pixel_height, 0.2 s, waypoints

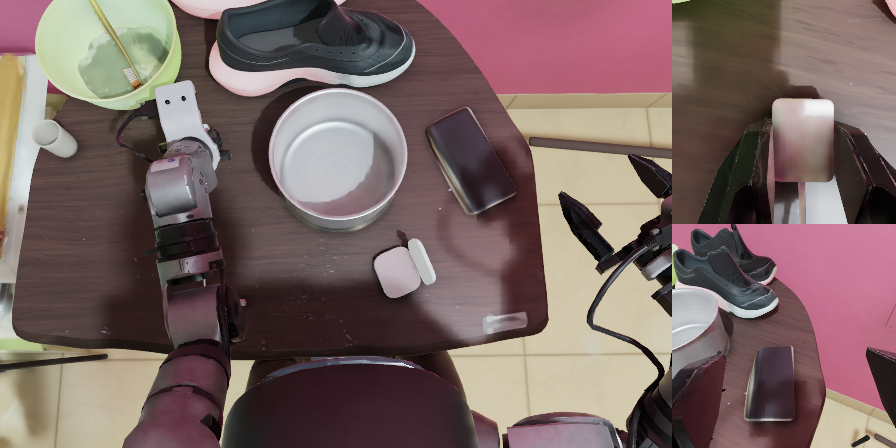R 274 534 150, -47 29 84, 88 2 48, 80. L -193 731 269, -14 83 55, 97 0 24, 30. Camera 743, 0 98 19, 100 0 0

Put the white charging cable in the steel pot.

L199137023505500501470
